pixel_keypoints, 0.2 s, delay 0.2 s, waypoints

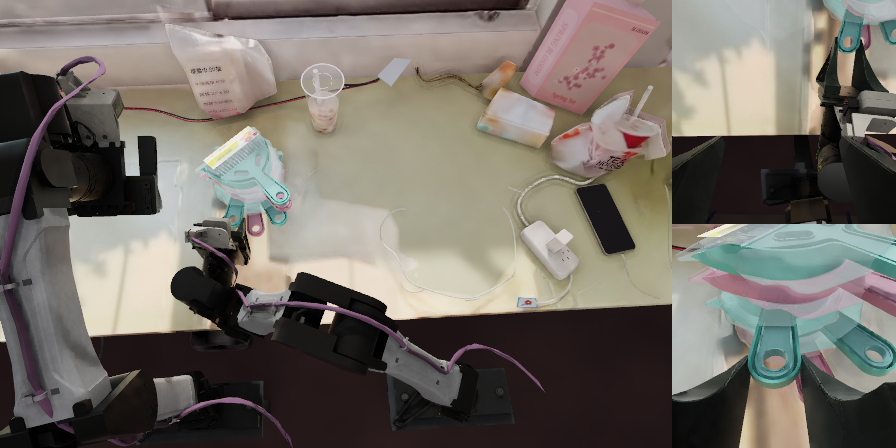R -206 -4 868, 7 -90 42, 100 7 -2, 37. L -304 -34 628, -4 -12 99, 100 -2 4, 87. Camera 873, 0 -38 -92

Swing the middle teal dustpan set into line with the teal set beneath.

R412580480398495475419491481 L247475500329464500254466500
